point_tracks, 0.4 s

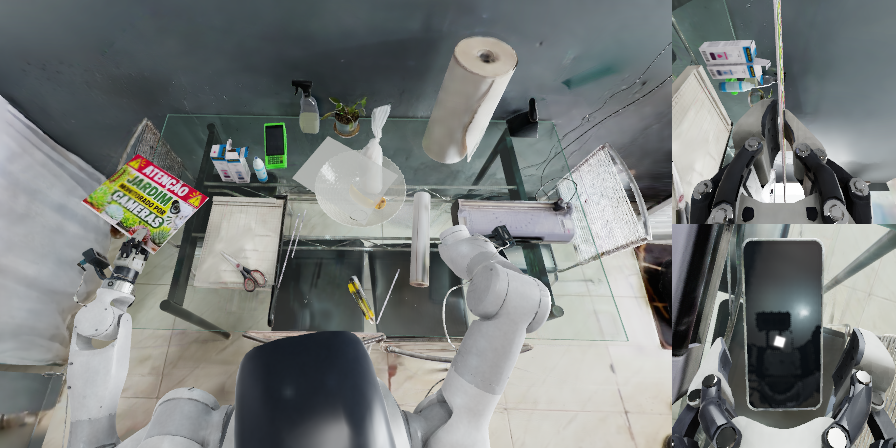R 481 119 1104, 60 23 76, 27 84 -46, 97. L -518 19 907, 12 -88 46, 1 -46 -89, 2. Camera 1069, 0 -45 -90
0: (471.6, 254.4, 1.012)
1: (474.1, 244.6, 1.131)
2: (490.9, 276.6, 1.077)
10: (125.8, 273.1, 0.852)
11: (141.8, 229.1, 0.897)
12: (146.0, 232.8, 0.917)

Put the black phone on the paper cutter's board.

0: (469.9, 255.8, 1.023)
1: (472.5, 246.0, 1.142)
2: (489.1, 277.7, 1.087)
10: (125.7, 273.2, 0.851)
11: (141.9, 229.3, 0.897)
12: (145.6, 232.6, 0.915)
